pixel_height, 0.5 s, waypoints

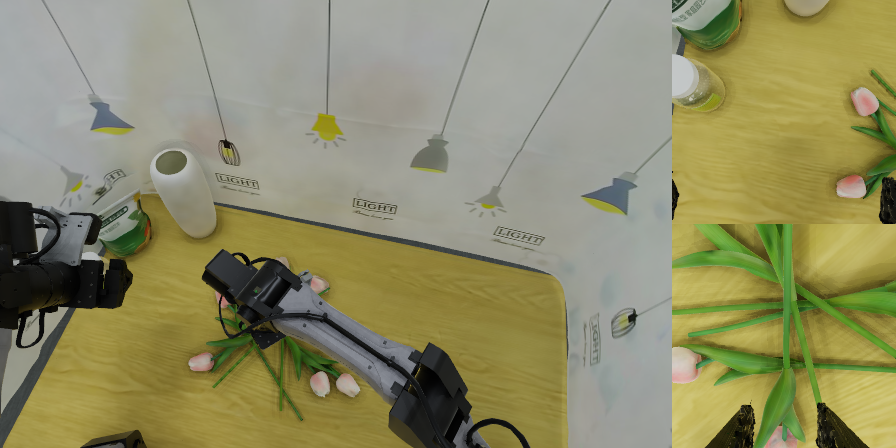R -117 788 238, -15 98 15, 53 20 -83, 32. L -355 625 257, 3 89 46, 100 -1 -6, 94. Camera 895, 2 87 50, 100 -2 0

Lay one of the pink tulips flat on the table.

R259326099497502499499 L097277271
